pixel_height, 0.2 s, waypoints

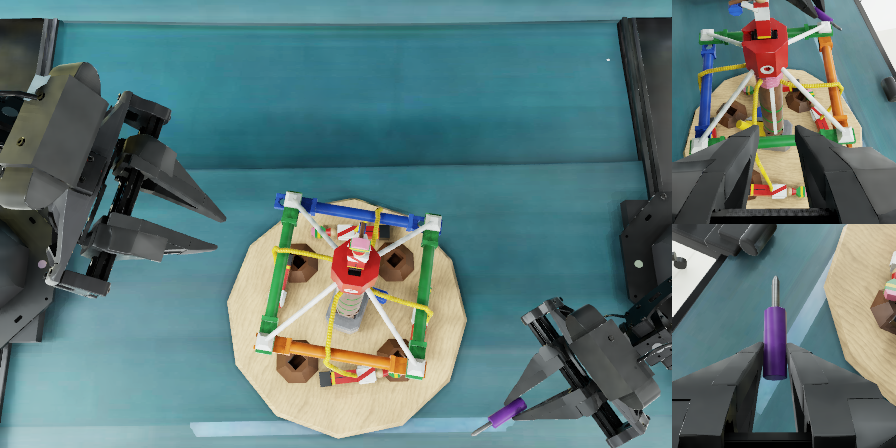R 202 670 -10, -67 58 -46, -49 11 86, 13. L -100 459 130, 84 50 -22, -24 -3 -97, 20. Camera 775, 1 96 28, 100 -1 0

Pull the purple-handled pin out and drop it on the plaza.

R510415074505495504487 L208229316500500500499
